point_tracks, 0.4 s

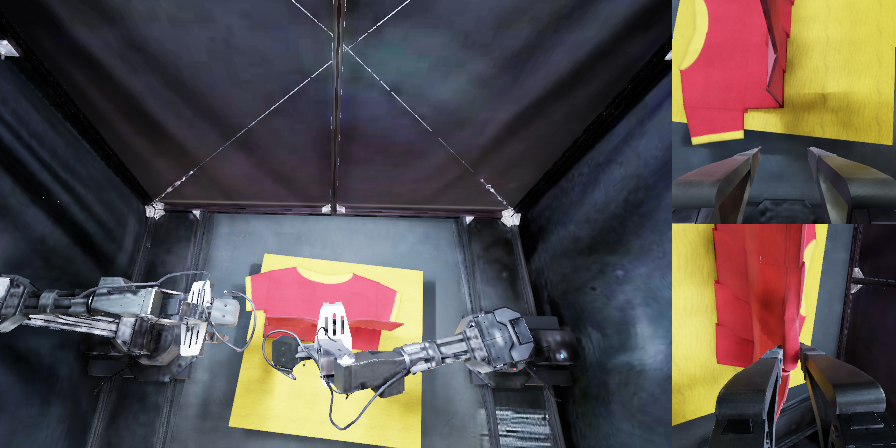R -14 216 808, -15 -8 99, -1 -100 -8, 11. L -250 233 869, 40 40 82, 0 90 -44, 39. Camera 1137, 2 -44 -90
0: (337.7, 349.6, 0.690)
1: (329.2, 333.7, 0.809)
2: (329.1, 319.5, 0.807)
10: (187.7, 315.7, 0.770)
11: (224.0, 340.2, 0.856)
12: (227.4, 313.7, 0.882)

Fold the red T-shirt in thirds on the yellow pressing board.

0: (338.5, 408.6, 0.682)
1: (329.5, 372.9, 0.800)
2: (329.3, 364.4, 0.795)
10: (187.6, 315.8, 0.770)
11: (223.9, 340.5, 0.856)
12: (227.3, 313.6, 0.882)
